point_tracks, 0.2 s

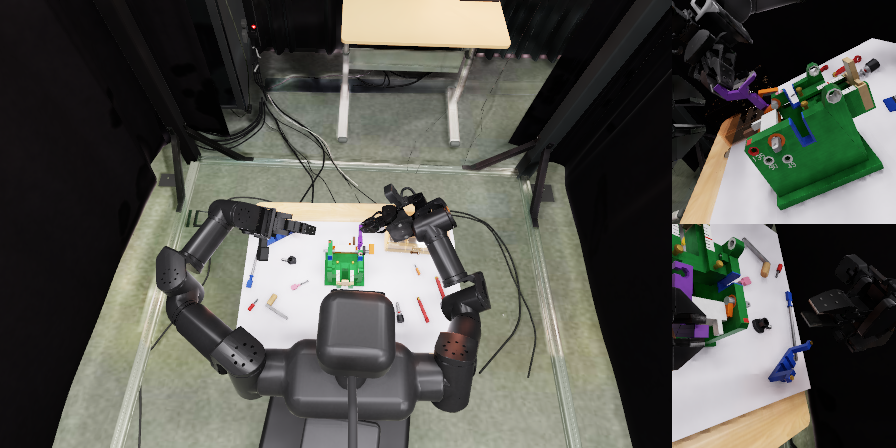R 100 13 1321, -88 32 36, 1 -73 68, 9. L -83 21 1286, 89 19 42, -42 -4 91, 15. Camera 1337, 1 -46 -89
0: (396.0, 216.3, 1.279)
1: (364.5, 230.7, 1.311)
2: (364.1, 224.5, 1.331)
10: (278.6, 223.4, 1.235)
11: (310.1, 229.9, 1.301)
12: (313.7, 230.5, 1.270)

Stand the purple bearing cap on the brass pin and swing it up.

0: (396.2, 217.8, 1.284)
1: (364.8, 231.1, 1.320)
2: (364.6, 226.9, 1.334)
10: (278.6, 223.3, 1.235)
11: (310.1, 229.9, 1.301)
12: (313.7, 230.4, 1.270)
